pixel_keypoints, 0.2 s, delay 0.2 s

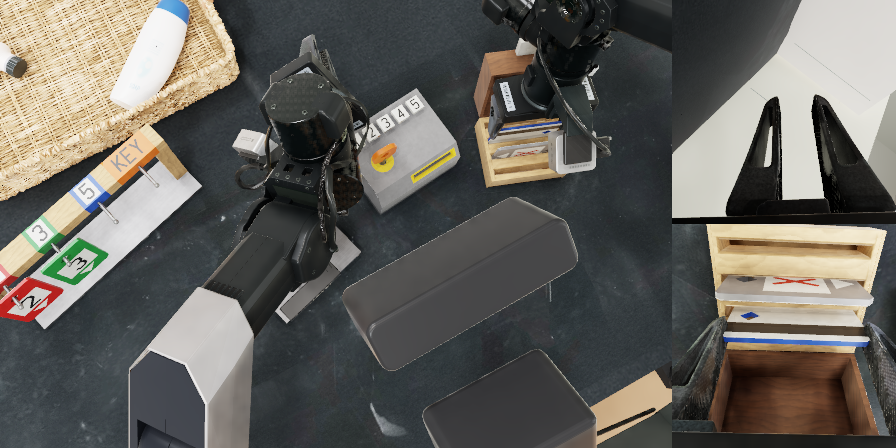R 239 -121 796, 2 37 93, -99 14 -4, 86. L -21 -185 698, -9 -81 58, -57 -43 -70, 23. Camera 817, 0 -21 -98

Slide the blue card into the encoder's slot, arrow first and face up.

R730250460724335465671346466 L490366500468226498493266502
